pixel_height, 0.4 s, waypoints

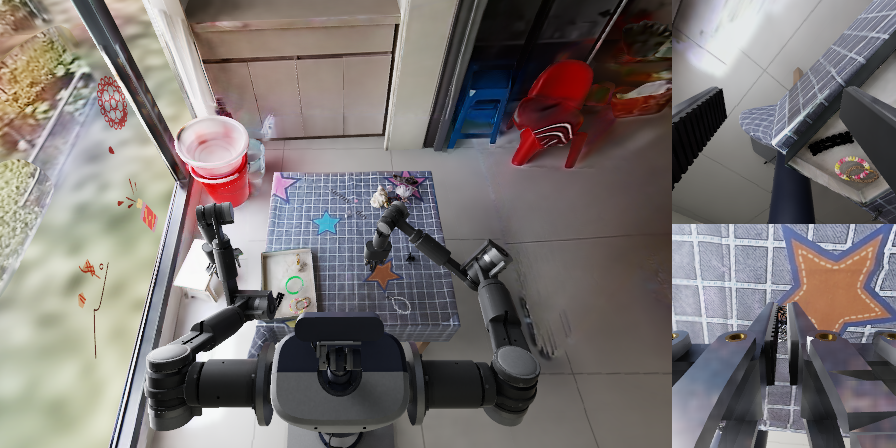R 129 1316 660, -5 100 7, 100 5 6, 6. L -412 1243 605, 1 100 -9, 75 5 65, 74. Camera 1401, -1 84 55, 100 1 0

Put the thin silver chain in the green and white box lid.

R339269096519449509494 L229272159500500500499
